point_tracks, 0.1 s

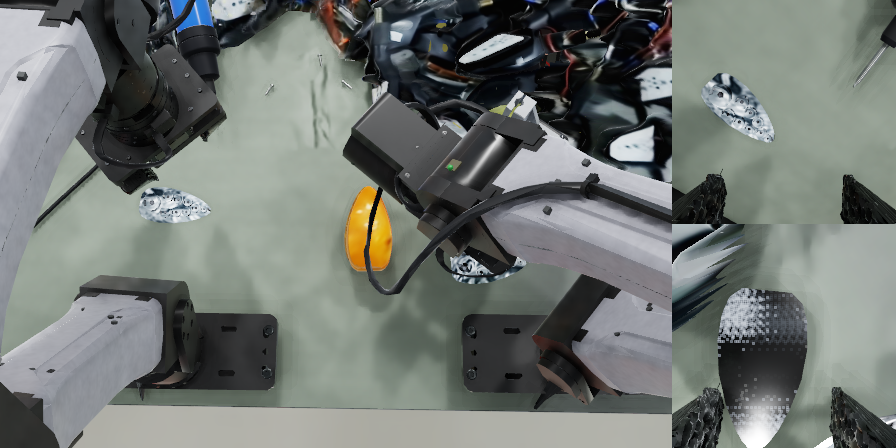R 136 -11 703, 23 -1 97, 79 59 -18, 51. L -143 -65 642, 5 23 97, 76 -64 11, 54. Camera 704, -4 -22 -97
0: (471.3, 211.2, 0.586)
1: (447.6, 190.9, 0.710)
2: (508.2, 234.4, 0.697)
10: (128.9, 95.3, 0.525)
11: (206.0, 123.1, 0.646)
12: (139.0, 176.2, 0.638)

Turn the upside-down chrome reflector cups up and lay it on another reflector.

0: (473.5, 197.0, 0.587)
1: (448.4, 182.6, 0.711)
2: (506.2, 229.6, 0.698)
10: (128.8, 95.2, 0.525)
11: (206.2, 123.0, 0.646)
12: (138.7, 176.3, 0.638)
